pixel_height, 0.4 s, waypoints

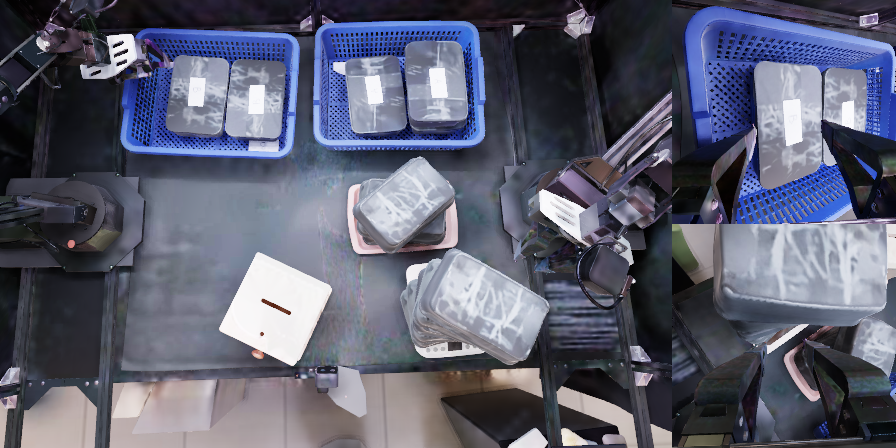R 292 683 81, -44 82 -38, -86 -25 45, 30. L -343 822 474, 50 79 36, 85 -52 -4, 59. Camera 952, 1 98 20, 100 -1 0

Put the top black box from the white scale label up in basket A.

R530262268500500500499 L167079145521539514501
